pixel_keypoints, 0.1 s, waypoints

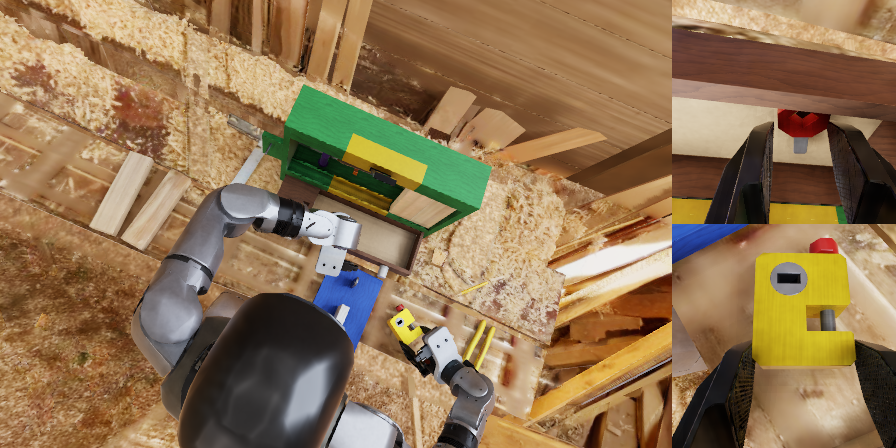R 161 239 837, -51 -37 77, 82 -47 31, 50. L -9 10 846, -11 -4 99, -96 -24 -12, 28. Camera 857, 16 -23 -96

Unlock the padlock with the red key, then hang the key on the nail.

R626719459578664470588653454 L506508465495503472504506468
